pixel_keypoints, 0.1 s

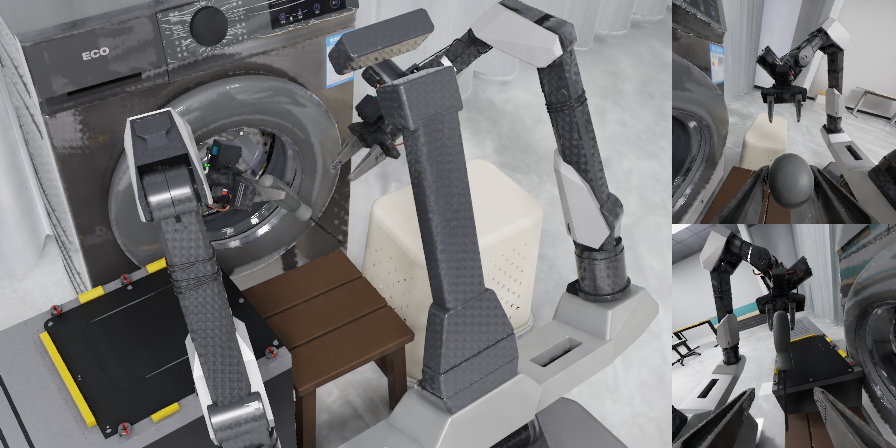R 15 -89 1369, -69 70 -18, -53 -32 79, 50. L -101 -52 1298, 80 5 59, 54 35 -76, 32. Camera 1467, 0 -74 -67

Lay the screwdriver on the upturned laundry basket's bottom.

R557350500519430501499414499 L375438508446449514440442495
